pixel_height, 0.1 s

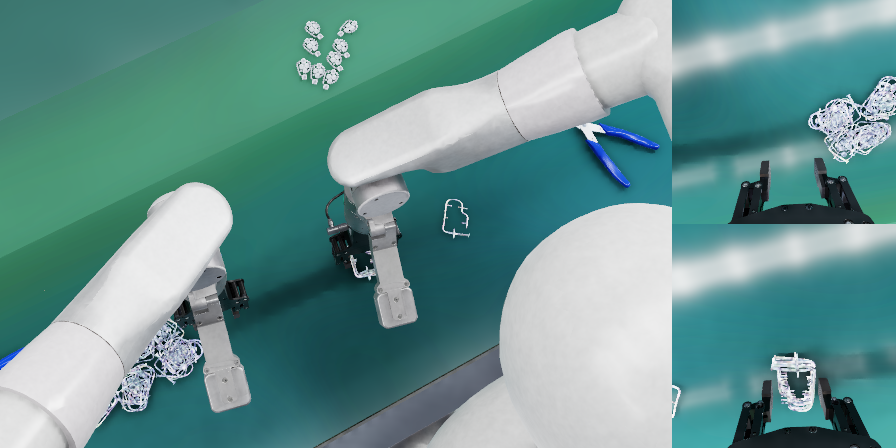R 38 1190 429, 0 100 -1, -95 0 -31, 42. L -148 1120 325, 0 100 0, -95 0 -31, 42. Camera 1221, 0 93 37, 100 0 0

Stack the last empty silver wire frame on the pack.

R365251035500500500505 L215314101500500500501
